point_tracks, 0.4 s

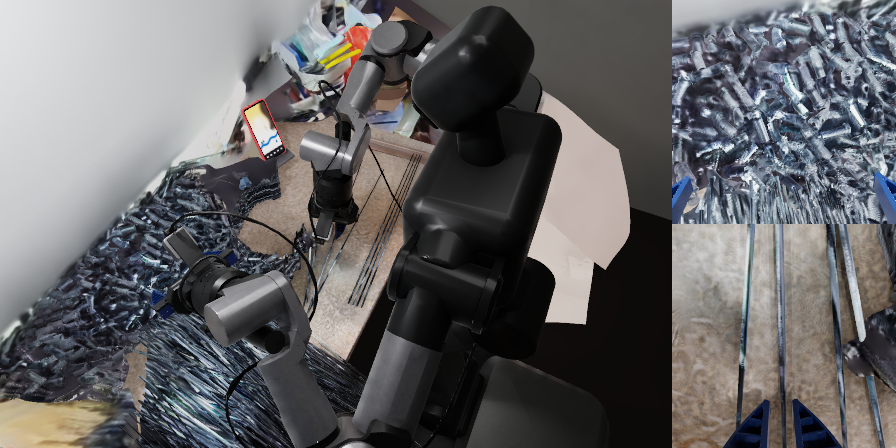R -6 24 1236, -1 62 78, -96 -22 17, 13. L -291 99 913, -62 -8 78, 66 -58 47, 102. Camera 1031, 0 -61 -79
0: (333.7, 202.3, 1.142)
1: (339.8, 234.7, 1.233)
2: (327.5, 231.8, 1.239)
10: (208.2, 288.0, 0.820)
11: (207.1, 256.5, 0.942)
12: (154.4, 297.7, 0.884)

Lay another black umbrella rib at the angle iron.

0: (332.8, 203.9, 1.146)
1: (338.9, 236.0, 1.237)
2: (326.9, 233.2, 1.243)
